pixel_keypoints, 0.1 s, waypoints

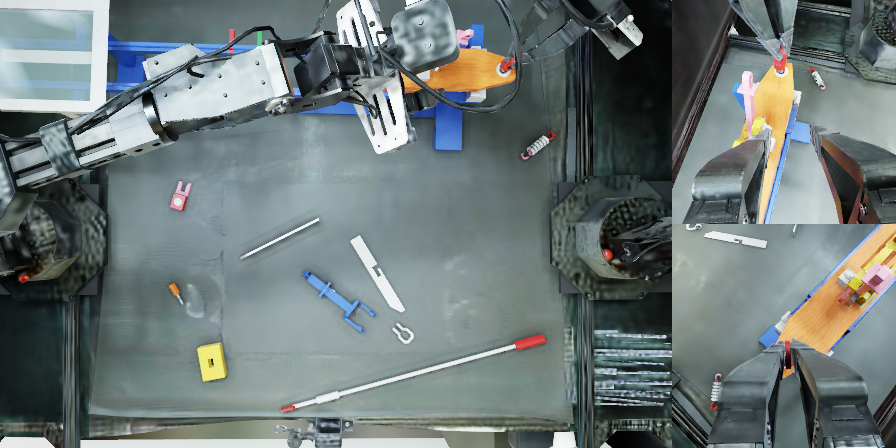R 217 -200 592, -53 47 71, -68 -73 -2, 3. L 107 -166 557, 76 -20 62, 27 96 -2, 30. Camera 839, 0 -2 -100

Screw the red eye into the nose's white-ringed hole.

R773134495687261495677244496 L516283500601316499587247501
